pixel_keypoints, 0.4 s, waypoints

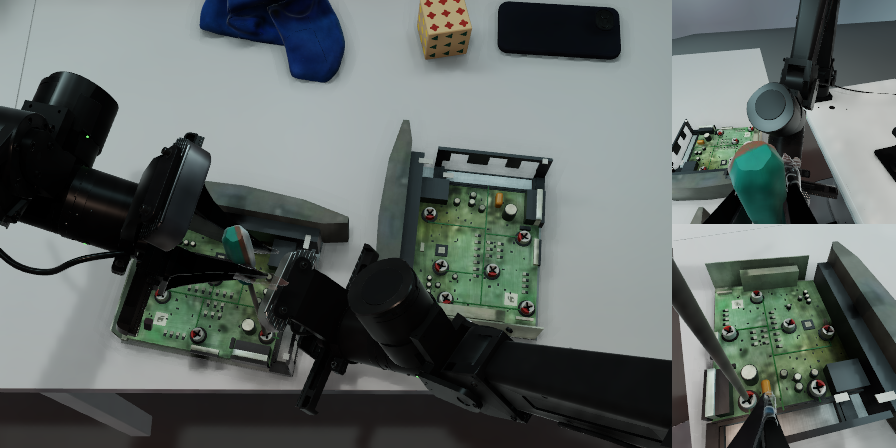R -53 94 809, -76 -9 65, 38 -86 33, 0. L -68 28 628, 93 32 17, -23 90 -38, 19. Camera 847, -2 -38 -93

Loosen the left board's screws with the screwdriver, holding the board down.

R543671507451656511459630511 L274489516414576521421542510
